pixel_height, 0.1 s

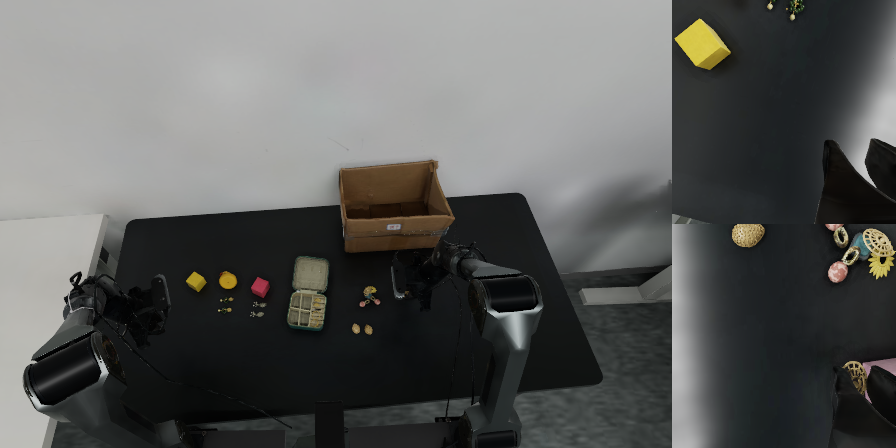R 202 1001 444, -25 97 3, -6 -5 100, 18. L -411 933 329, 20 98 8, 39 -1 -92, 22. Camera 1050, 1 83 55, 100 -1 0

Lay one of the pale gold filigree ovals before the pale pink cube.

R410299030496498500496 L158325117500500500499
